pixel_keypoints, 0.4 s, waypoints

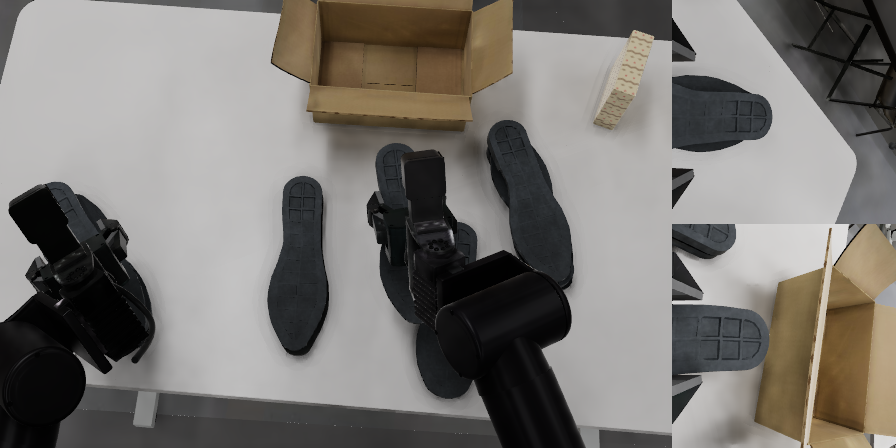R 87 -31 1089, -12 -45 88, 99 -14 7, 57. L -321 29 1026, -40 -29 87, 82 -53 20, 78. Camera 1094, 0 -36 -93

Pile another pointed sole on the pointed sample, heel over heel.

R503554501478486502514483499 L254586500277502500203569500
